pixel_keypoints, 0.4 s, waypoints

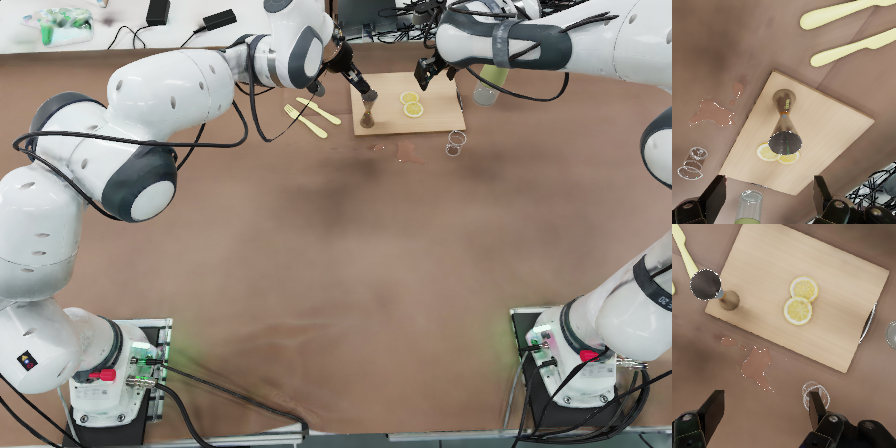R 245 -344 1035, -6 31 95, 90 -40 19, 70. L 57 -364 1078, 44 14 89, -52 -76 38, 71. Camera 1036, -1 -44 -90

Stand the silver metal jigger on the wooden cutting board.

done
